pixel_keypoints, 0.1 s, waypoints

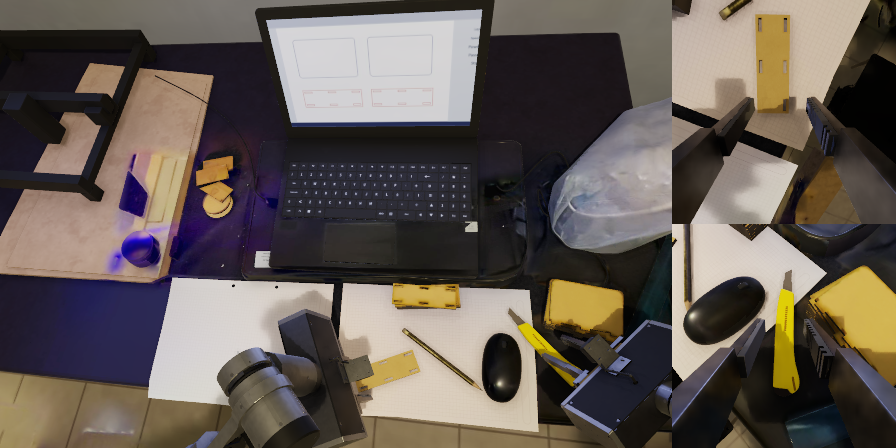R 323 182 703, -24 -5 97, 77 -62 16, 33. L 36 236 729, 40 31 86, 30 85 -44, 45. Camera 809, -15 -41 -90

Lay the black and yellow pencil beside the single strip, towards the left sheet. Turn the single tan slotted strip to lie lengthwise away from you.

R791732496712704497735671496 L491729501532768499517700502
